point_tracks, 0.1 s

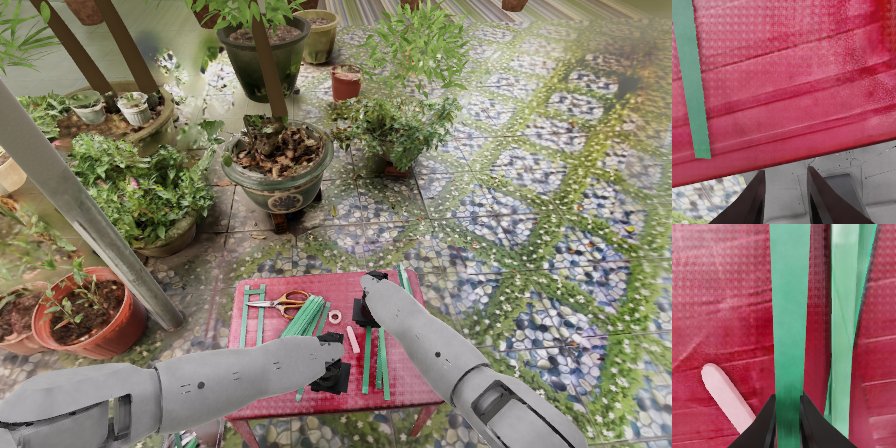R 98 296 979, 0 65 76, 99 9 -8, 14. L -18 409 842, 1 67 75, 98 13 -13, 25. Base. Camera 979, 0 -66 -76
0: (372.6, 305.5, 0.888)
1: (363.4, 323.9, 0.980)
2: (374.8, 325.2, 0.977)
10: (327.3, 369.2, 0.753)
11: (337.6, 387.0, 0.839)
12: (320.1, 383.5, 0.845)
base: (0.000, 0.000, 0.000)

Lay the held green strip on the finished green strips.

0: (384.8, 304.8, 0.893)
1: (377.1, 323.2, 0.985)
2: (383.9, 323.9, 0.983)
10: (314.0, 368.6, 0.754)
11: (325.3, 386.4, 0.841)
12: (307.8, 382.6, 0.847)
